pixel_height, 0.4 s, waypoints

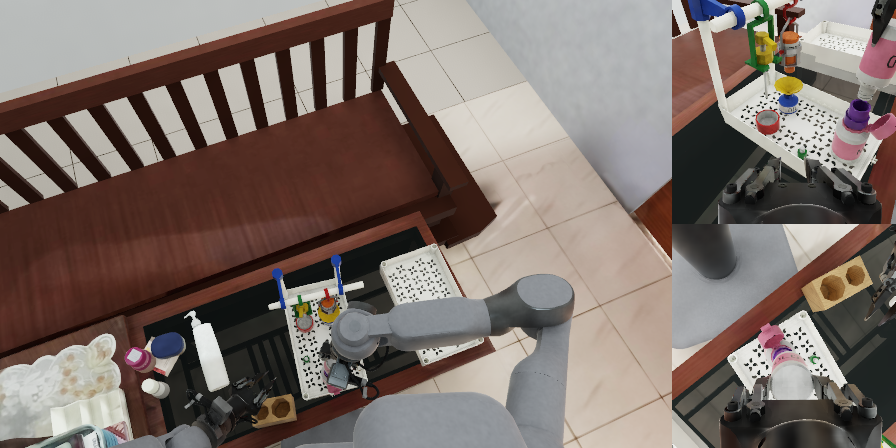R -16 1211 220, -14 99 1, -95 -14 28, 46. L -186 1298 199, 47 64 61, 79 0 -61, 25. Camera 1461, -1 90 44, 100 1 0

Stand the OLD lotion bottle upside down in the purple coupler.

R332362243499500487454 L270377163500500500501
